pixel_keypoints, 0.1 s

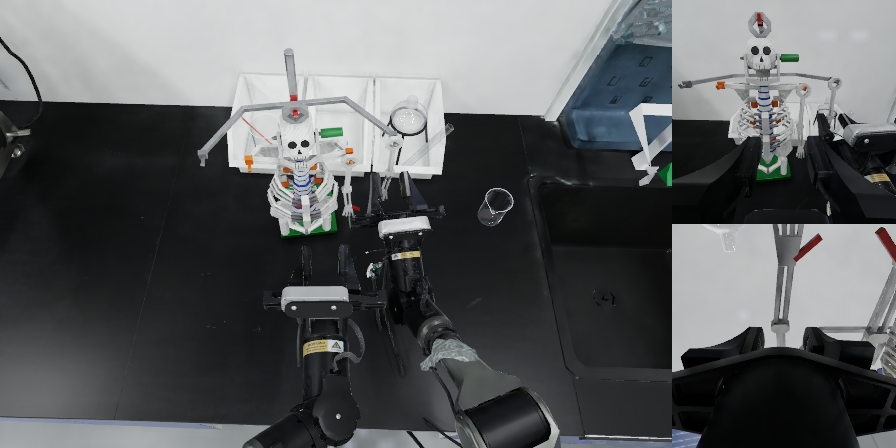R 94 -77 757, -13 -98 17, -99 12 -6, 33. L -16 45 621, -1 -85 53, 100 0 1, 37. Camera 839, 0 -47 -88

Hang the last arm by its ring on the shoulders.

R564528505569425511537431511 L488671500
